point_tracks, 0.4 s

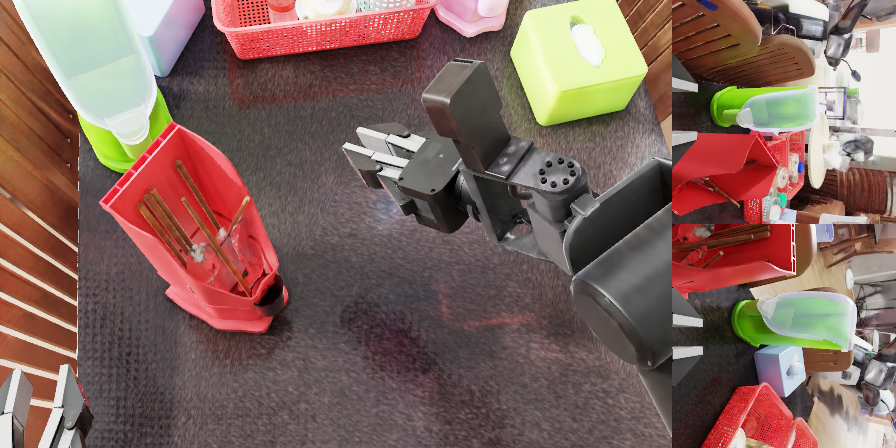R 29 -70 701, -70 -30 65, 60 -74 31, 15. L -227 130 579, -10 -73 68, 99 -10 3, 30. Camera 888, 0 -40 -92
0: (470.7, 183.3, 0.623)
1: (355.5, 163.0, 0.696)
2: (377.4, 136.6, 0.707)
10: (13.7, 548.8, 0.498)
11: (76.5, 387.1, 0.580)
12: (11.7, 394.1, 0.578)

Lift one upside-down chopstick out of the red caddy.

0: (415.5, 208.5, 0.616)
1: (302.8, 189.2, 0.687)
2: (324.3, 161.7, 0.698)
10: (4.8, 547.1, 0.499)
11: (71.8, 382.7, 0.576)
12: (6.5, 387.2, 0.575)
